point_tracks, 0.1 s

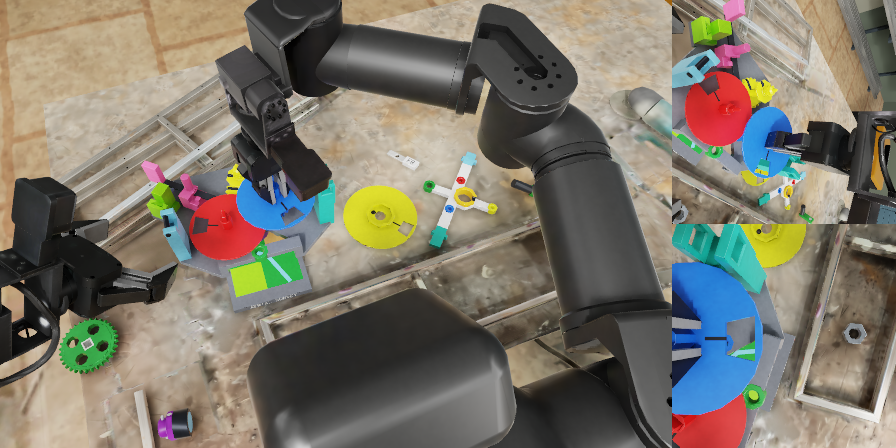R -94 -53 764, 1 52 86, -81 50 -30, 15. L -237 27 626, 43 -30 85, 85 45 -27, 107. Camera 877, 0 -52 -86
0: (264.7, 138.1, 0.662)
1: (284.4, 184.4, 0.769)
2: (265.1, 195.4, 0.759)
10: (62.7, 283.6, 0.523)
11: (186.8, 269.4, 0.608)
12: (112.0, 223.0, 0.643)

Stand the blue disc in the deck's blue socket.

0: (264.2, 139.1, 0.661)
1: (279.0, 187.5, 0.767)
2: (268.0, 193.8, 0.761)
10: (62.8, 283.7, 0.523)
11: (186.9, 269.4, 0.608)
12: (112.0, 223.0, 0.643)
